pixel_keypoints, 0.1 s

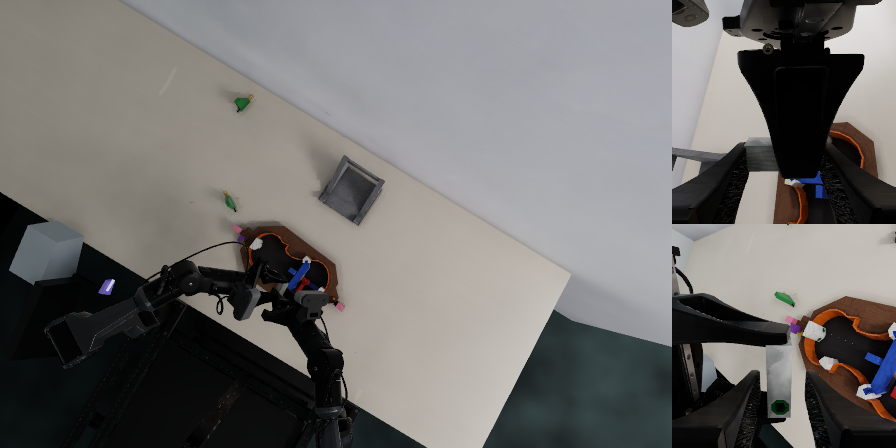R -135 171 1047, -52 -56 65, 73 10 67, 32. L -145 158 1045, 80 19 57, -45 81 37, 53. Camera 1314, -1 -8 -100

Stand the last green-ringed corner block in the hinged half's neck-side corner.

R468656500442604510449603490 L396588500439603493444589508
